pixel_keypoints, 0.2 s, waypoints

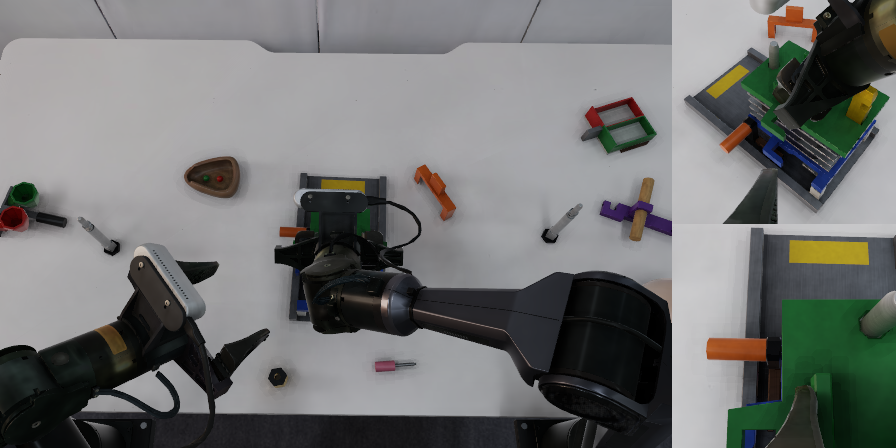R 6 24 776, 3 -21 98, 100 2 -2, 62. L -118 90 612, 64 -24 73, 63 71 -32, 93. Camera 858, 0 -38 -92

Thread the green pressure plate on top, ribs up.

R502561500479524500528526500 L299683500426679498368562501
